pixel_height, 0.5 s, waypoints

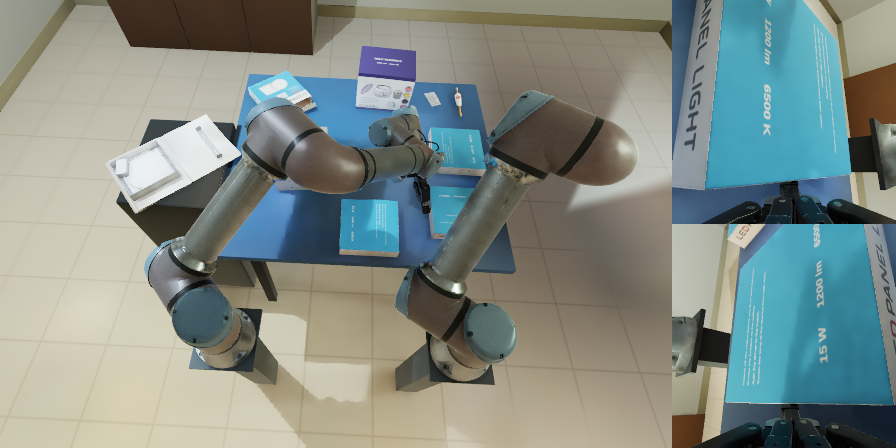R 511 964 590, -34 61 -71, 3 77 64, 0. L 307 966 602, 26 62 -74, -3 -76 -64, 0. Camera 986, 2 87 49, 100 -2 0

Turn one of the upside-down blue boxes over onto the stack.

R490208044500500500501 L426205041500500500499
